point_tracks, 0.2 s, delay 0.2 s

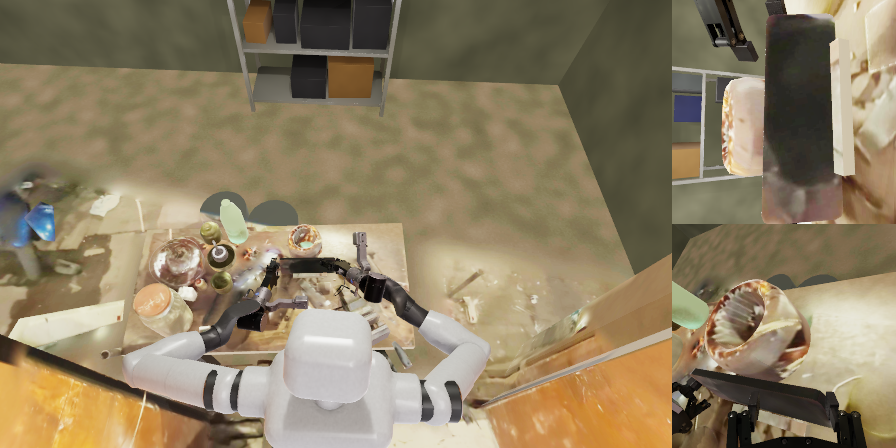R -18 133 1372, -54 -25 80, 82 6 57, 62. L -215 150 1392, 20 -58 79, 3 81 59, 0. Camera 1319, 2 -53 -85
0: (350.0, 273.0, 1.275)
1: (321.2, 261.2, 1.348)
2: (340.3, 261.3, 1.395)
10: (265.6, 289.1, 1.297)
11: (277.2, 267.4, 1.397)
12: (276.5, 263.3, 1.386)

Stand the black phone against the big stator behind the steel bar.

0: (347.6, 271.7, 1.272)
1: (318.5, 261.5, 1.345)
2: (336.9, 262.2, 1.392)
10: (267.7, 288.0, 1.292)
11: (280.5, 267.9, 1.394)
12: (279.8, 263.6, 1.384)
